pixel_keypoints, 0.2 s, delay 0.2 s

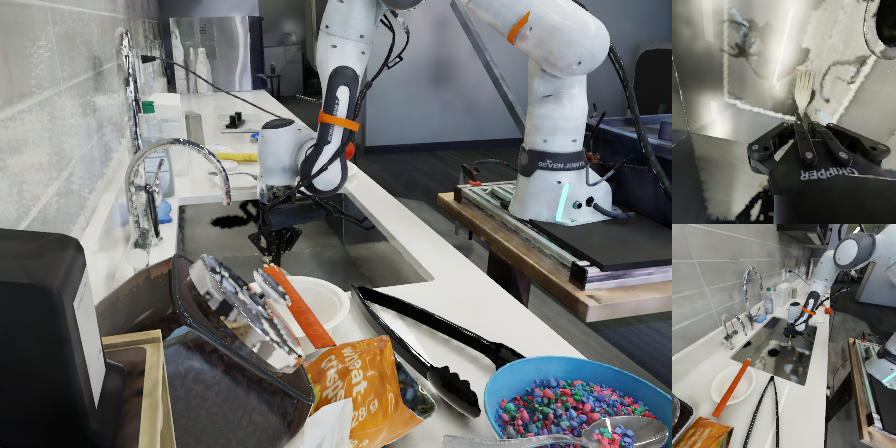R -147 93 1266, -7 89 44, -86 17 -49, 10. Camera 553, 0 -94 -35

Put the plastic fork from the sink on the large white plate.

R452413439455487440448489442
